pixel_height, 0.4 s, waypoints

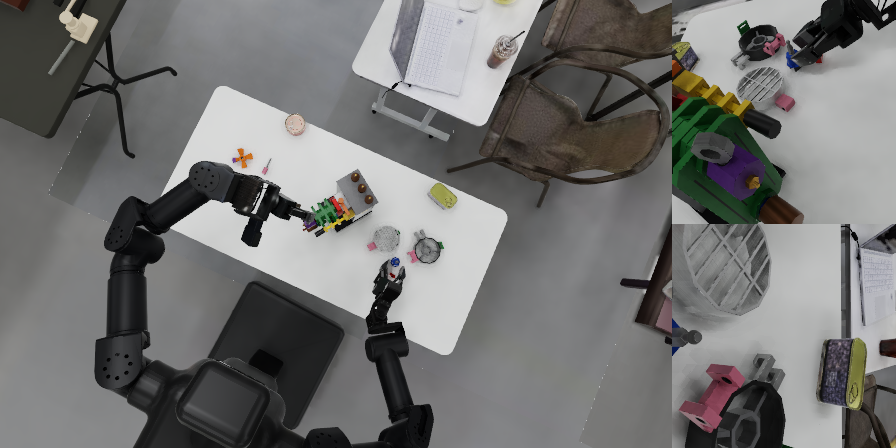R 208 1342 -22, 38 50 78, 90 0 -44, 46. L -90 1093 138, 63 77 -11, -66 60 45, 66. Camera 1383, 0 100 10, 100 0 0

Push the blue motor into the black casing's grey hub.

R396264036500500500501 L305213290500500500501
